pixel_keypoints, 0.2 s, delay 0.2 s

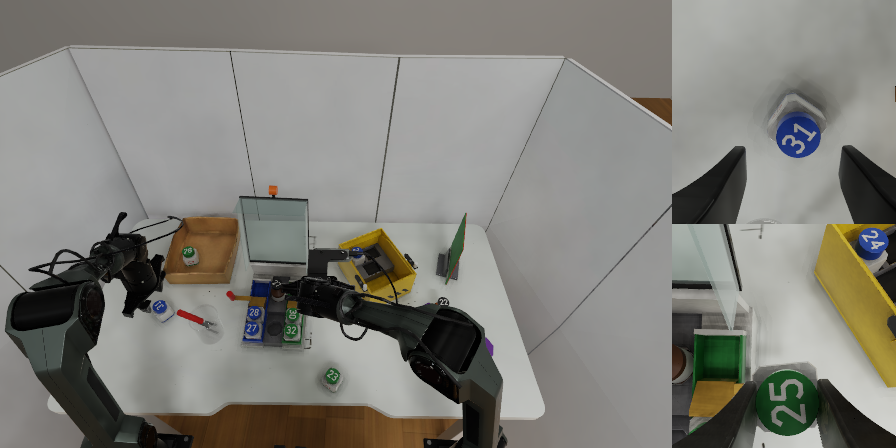R -39 151 874, 0 9 100, 100 2 -1, 33. L -471 190 911, -16 63 76, 15 -74 65, 53. Camera 923, 2 -65 -76

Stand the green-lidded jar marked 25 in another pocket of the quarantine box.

R510562517502565512510563515 L304574500324590503309632497
